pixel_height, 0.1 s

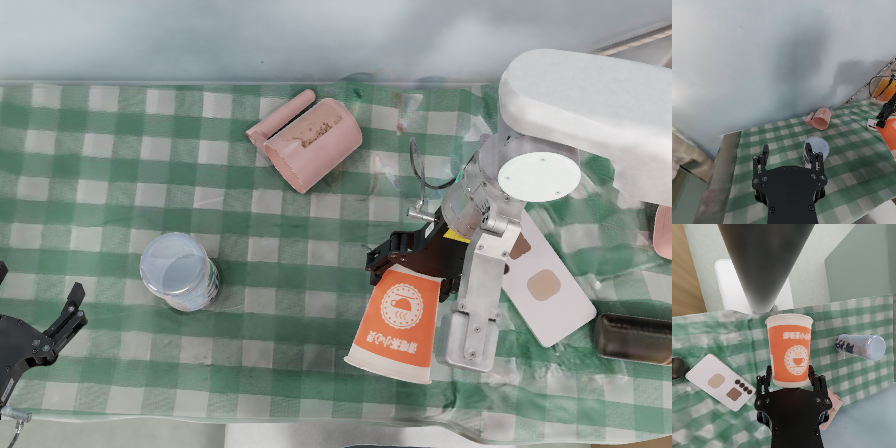R 78 797 152, -30 92 -27, -95 -25 19, 66. L -280 725 130, 26 30 92, 96 1 -27, 70. Camera 928, 0 97 26, 100 0 0

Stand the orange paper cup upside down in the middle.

R391259141516489505493
